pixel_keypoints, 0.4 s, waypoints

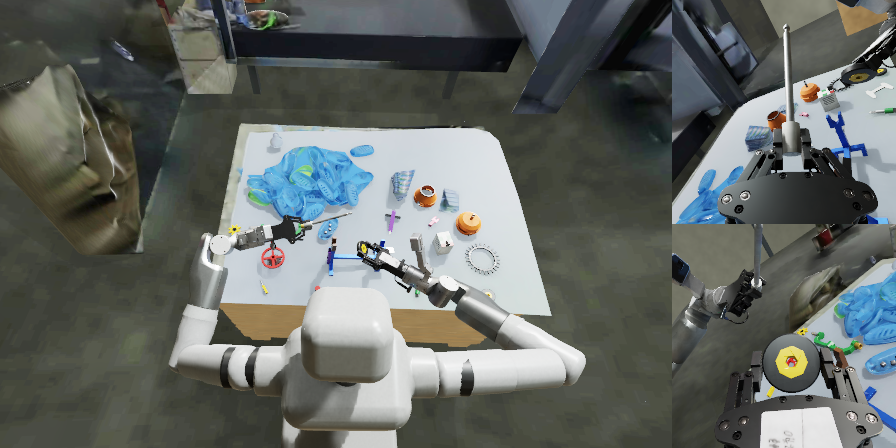R 92 81 1083, -86 -47 22, 44 -43 79, 51. L -89 4 1080, 97 -23 12, 24 97 -5, 16. Camera 1243, 1 -51 -86

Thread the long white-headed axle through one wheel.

R573556490536528479542515474 L435508496474501501474493497
